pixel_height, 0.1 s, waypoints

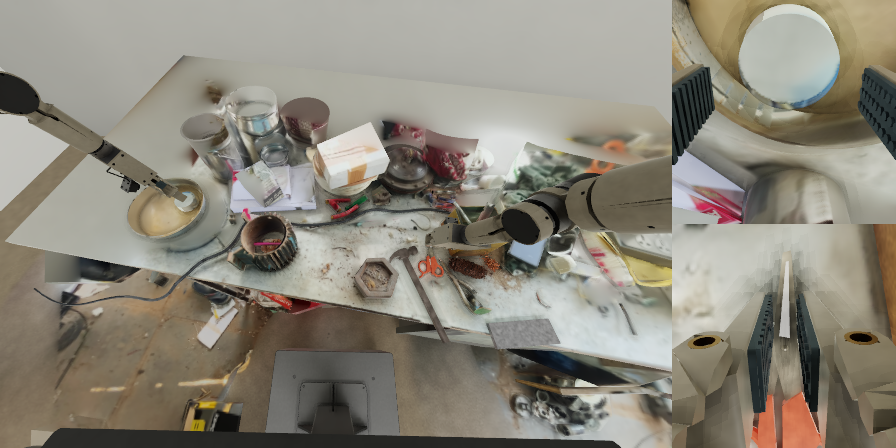R 274 553 234, 4 95 31, 99 0 -15, 11. L -453 498 363, 9 99 15, -86 0 51, 62. Base. Head 0 62. Camera 572, 1 88 47, 100 -1 0

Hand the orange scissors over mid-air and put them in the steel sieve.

R435241034500501500489 L174193075500500498499 E500498
